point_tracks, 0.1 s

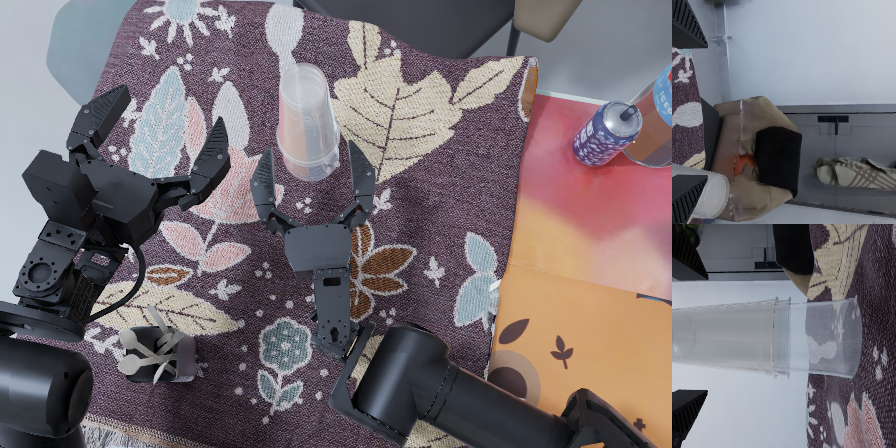R -34 -107 823, -9 -97 24, -100 9 -1, 98. L -172 -141 708, 33 -82 46, 94 32 -9, 108. Camera 923, 0 -25 -97
0: (317.5, 231.0, 0.794)
1: (355.2, 136.7, 0.824)
2: (264.0, 144.8, 0.822)
10: (129.3, 183.1, 0.653)
11: (234.3, 115.0, 0.703)
12: (128.2, 79.6, 0.714)

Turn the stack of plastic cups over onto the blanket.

0: (316.6, 216.4, 0.800)
1: (350.8, 123.6, 0.829)
2: (266.9, 131.0, 0.828)
